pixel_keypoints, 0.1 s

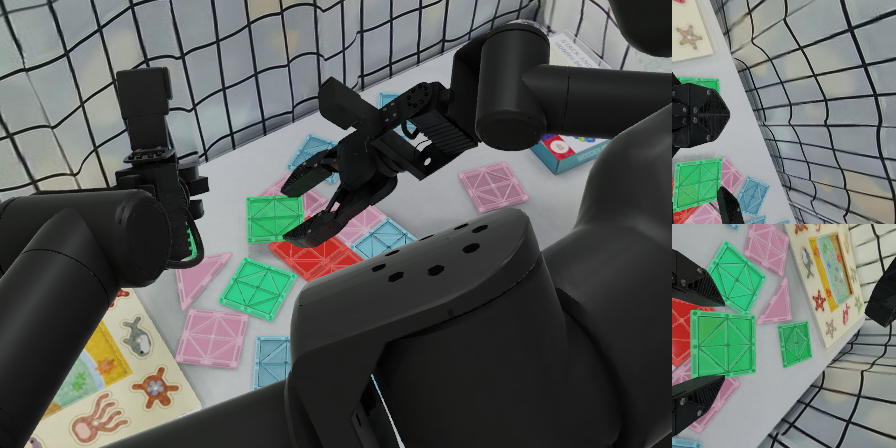R -61 -14 1089, -74 47 48, -8 -77 63, 74. L -189 -54 968, -12 -18 98, 99 -12 10, 0. Camera 872, 0 -64 -77

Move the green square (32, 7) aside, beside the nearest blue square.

R545426495475529500474455494 L329453500346429500329432500
